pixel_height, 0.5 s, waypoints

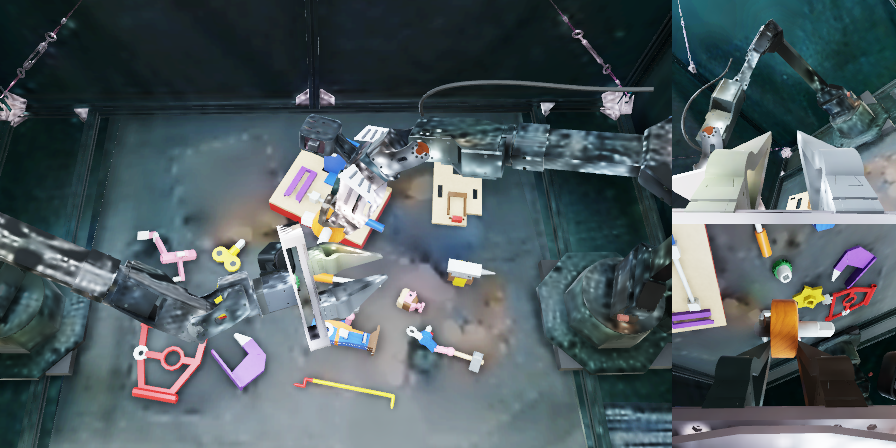R -7 770 406, -59 81 -6, -31 -30 -90, 21. L 50 652 274, 95 -2 30, 22 73 -65, 23. Camera 961, 1 89 45, 100 -1 0

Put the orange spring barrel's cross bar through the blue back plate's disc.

R327215191500500500479 L365263250462460473501
